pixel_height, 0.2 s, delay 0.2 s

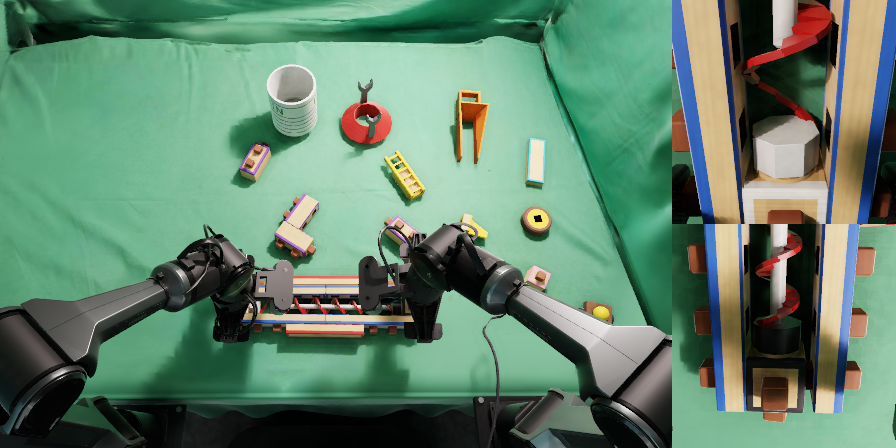R 135 786 197, 0 100 0, 0 0 100, 99. L -149 831 197, -1 100 0, -1 0 -100, 86. Camera 851, 1 92 38, 100 -1 0

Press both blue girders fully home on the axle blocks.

R413301056500500500501 L241305019500500500459
